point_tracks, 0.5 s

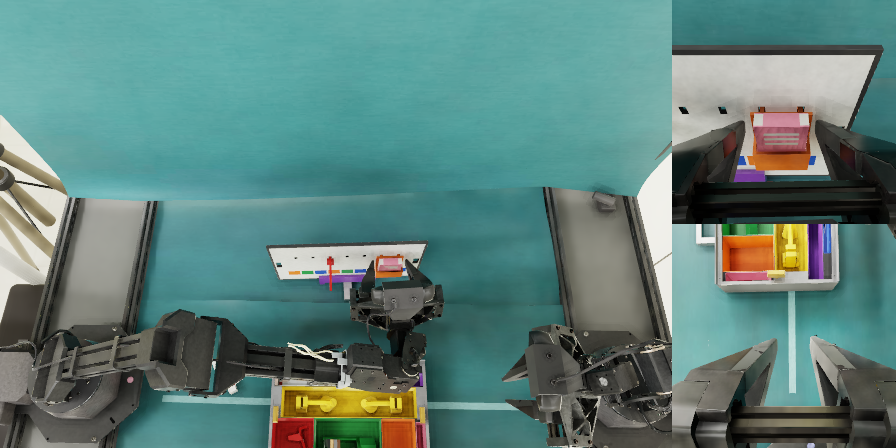R 252 235 775, -55 34 76, 2 -91 42, 24. L 94 73 948, -3 -74 67, 100 -4 -1, 53. Camera 1031, -2 -42 -91
0: (589.9, 378.5, 0.684)
1: (515.3, 405.5, 0.765)
2: (511.6, 373.5, 0.784)
10: (397.2, 325.3, 0.867)
11: (411.1, 264.8, 0.948)
12: (369.2, 266.6, 0.948)

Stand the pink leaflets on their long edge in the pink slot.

0: (589.7, 378.4, 0.684)
1: (515.2, 406.0, 0.765)
2: (511.5, 373.0, 0.785)
10: (396.5, 324.9, 0.869)
11: (404.2, 265.1, 0.949)
12: (376.4, 265.9, 0.950)
